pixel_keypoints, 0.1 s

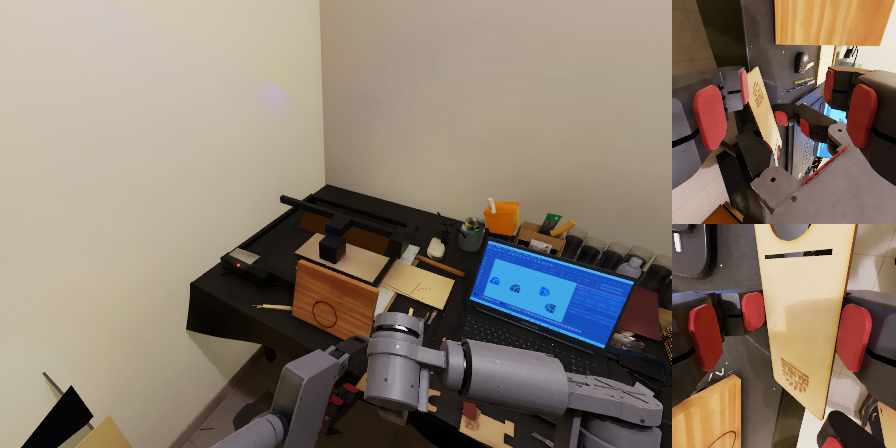R 173 415 789, 19 61 77, -35 77 -53, 3. L 51 338 743, 49 9 87, 32 -94 -8, 106. Base. Camera 802, -1 -83 -56

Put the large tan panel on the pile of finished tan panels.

R570726501572740498570750502 L489751495526688495508761494 B500500500
